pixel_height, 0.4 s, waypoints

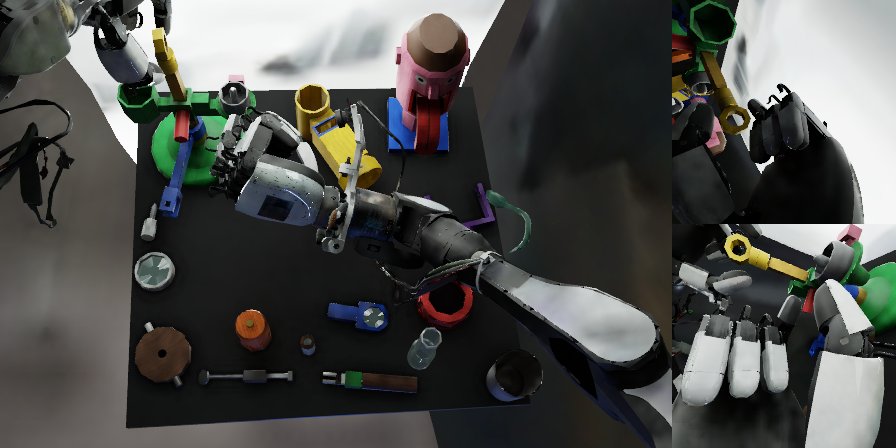R -99 710 414, -51 54 67, 84 46 28, 20, tips 42 89 60, 44 44 65, 24 70 -1, 38 69 -17, 50 68 -32. L -196 632 463, 52 85 -4, 7 0 100, 44, tips 22 -102 77, 22 -31 79, 20 -72 15, 37 -71 4, 53 -69 -8. Camera 854, 0 93 37, 100 0 0

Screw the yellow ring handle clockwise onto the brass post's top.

R252123145500499500505t500500500i500500500 L154052221501482506507t500500500i500500500
